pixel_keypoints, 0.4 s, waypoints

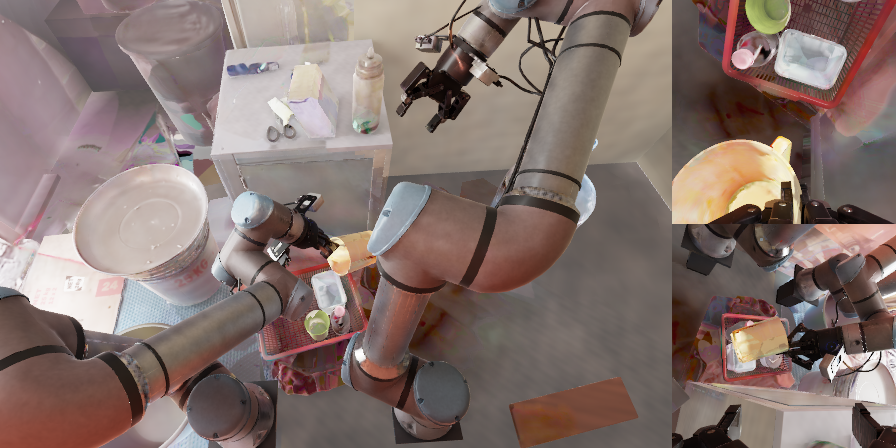R 165 -216 757, -53 67 52, -81 -20 -55, 88. L -9 56 949, 54 27 80, -53 -63 57, 7. Camera 1202, -2 -55 -83

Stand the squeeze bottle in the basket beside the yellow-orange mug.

R571158283574252353522257387 L448537541463570529467574535
